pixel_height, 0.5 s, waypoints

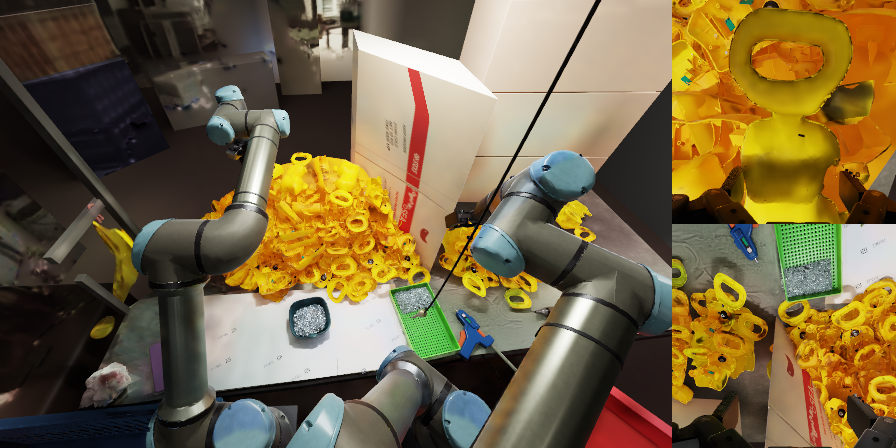R 320 519 475, 0 87 49, -100 1 -2, 88. L -297 640 862, 10 99 3, -88 7 47, 79. Camera 943, -2 73 69, 100 2 0

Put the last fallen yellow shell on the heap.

L262176301500500500509
